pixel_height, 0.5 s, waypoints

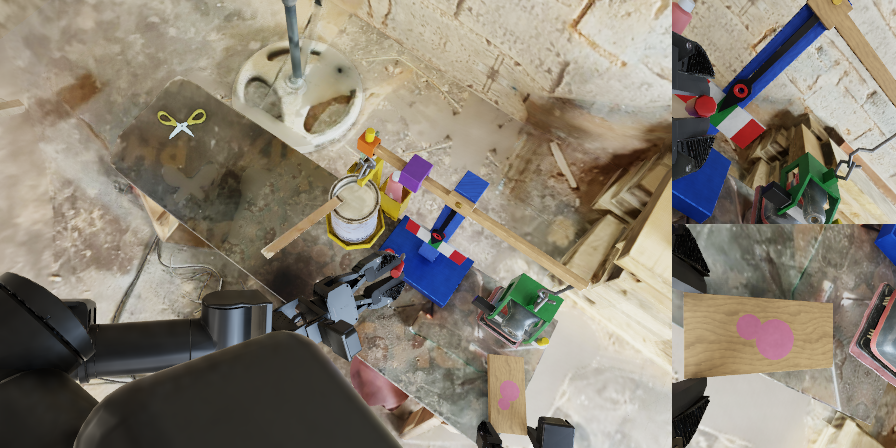R 345 977 -59, 5 86 50, 99 0 -10, 72. L 112 800 216, 83 23 50, 27 63 -73, 19. Camera 995, 0 93 36, 100 0 0

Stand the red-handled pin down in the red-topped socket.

R507425018500500500459 L391266189464475502481
